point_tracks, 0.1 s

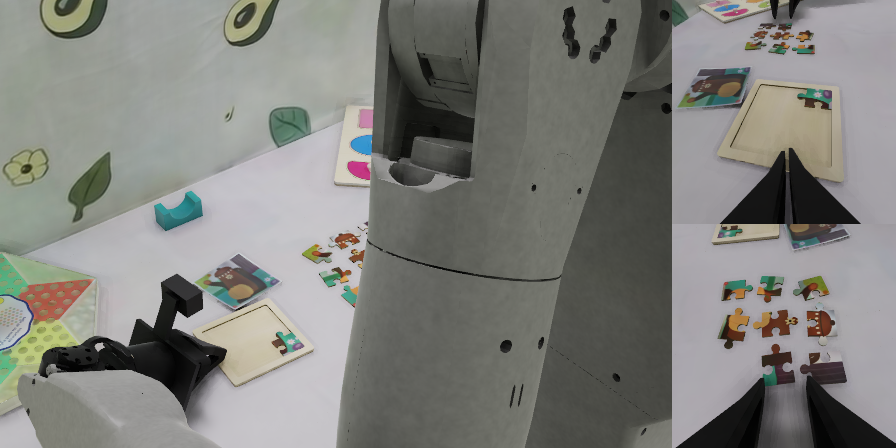R 90 -1 1323, -57 82 5, -55 -44 71, 35. L -140 153 1130, 61 -4 79, 73 43 -54, 3. Camera 823, 0 -80 -61
0: (453.6, 151.1, 1.317)
1: (414.8, 232.5, 1.304)
2: (390.5, 214.9, 1.342)
10: (136.2, 372.1, 1.035)
11: (222.5, 360.8, 1.123)
12: (209.3, 350.8, 1.136)

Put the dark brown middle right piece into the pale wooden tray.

0: (452.1, 154.2, 1.315)
1: (413.7, 235.9, 1.300)
2: (388.5, 217.9, 1.340)
10: (136.2, 372.1, 1.035)
11: (222.7, 360.9, 1.123)
12: (209.2, 350.7, 1.136)
